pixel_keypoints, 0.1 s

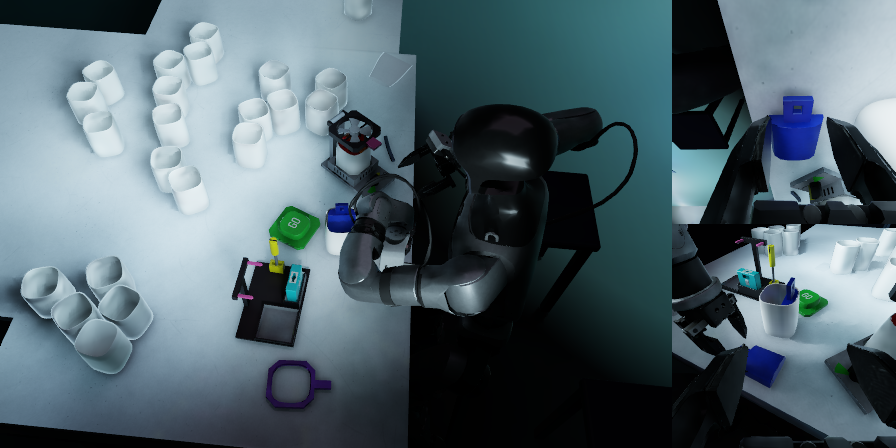R 161 -96 1220, -87 47 13, -34 -77 53, 79. L 117 58 1230, 1 40 92, -99 -11 6, 45. Camera 1090, 0 -56 -83

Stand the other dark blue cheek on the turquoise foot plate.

R624393500585461499564407501 L558512520537540518569546518
